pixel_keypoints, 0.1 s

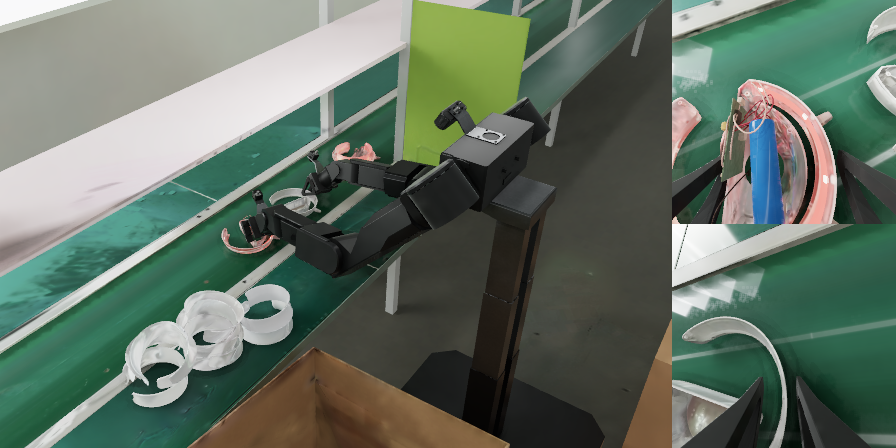R -96 -107 2288, -67 41 62, 61 -17 77, 28. L -233 22 2106, -34 27 90, 87 -27 41, 92. Camera 1223, 0 -83 -56

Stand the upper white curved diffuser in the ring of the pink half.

R495427500466453499477450502 L435496499443503500407520498
